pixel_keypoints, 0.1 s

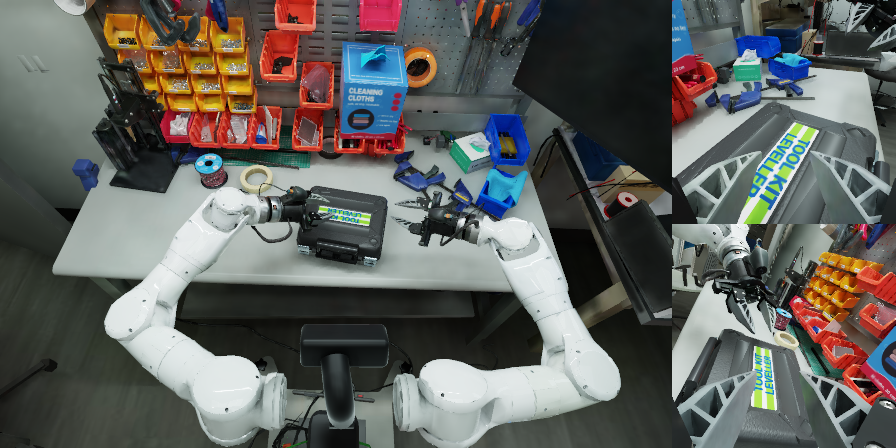R 170 -32 1029, -88 -22 41, 30 -95 13, 34. L -23 -42 1099, 86 -2 51, 32 81 -50, 38. Camera 1061, 2 -56 -83

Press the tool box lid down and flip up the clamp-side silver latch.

R606511499560506502564486502 L456477497496489501492470496
